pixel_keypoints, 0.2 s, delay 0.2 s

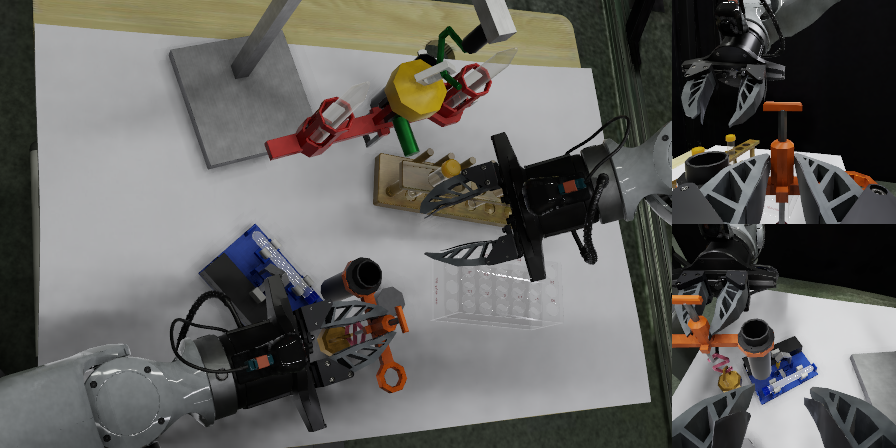R 102 7 842, -93 26 26, -24 -96 12, 41. L 42 101 814, 91 -22 36, 29 95 -14, 16. Camera 924, 37 -24 -90

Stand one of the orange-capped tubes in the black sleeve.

R747413565638481565631395572 L430703500546666501539637499
